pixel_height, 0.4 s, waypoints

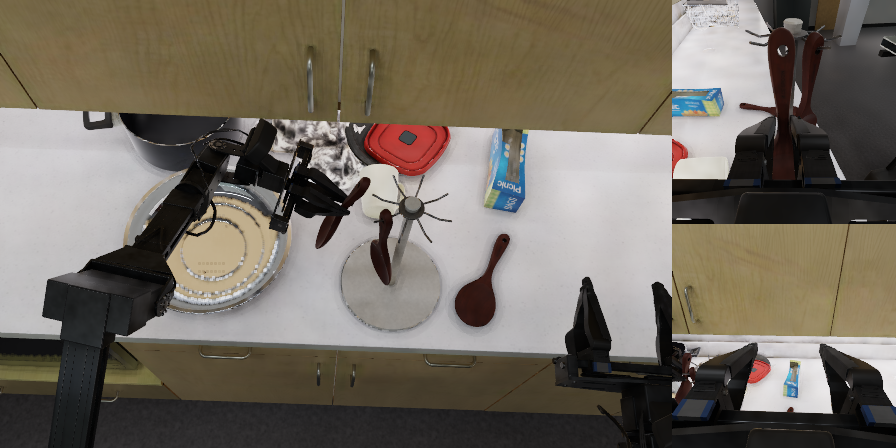R 312 555 217, 8 -8 99, 100 -2 -8, 65. L 31 784 445, 95 19 -25, -25 -1 -97, 14. Camera 1021, 2 88 47, 100 -2 0

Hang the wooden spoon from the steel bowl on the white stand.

R623290467500500500500 L347210234500500500486
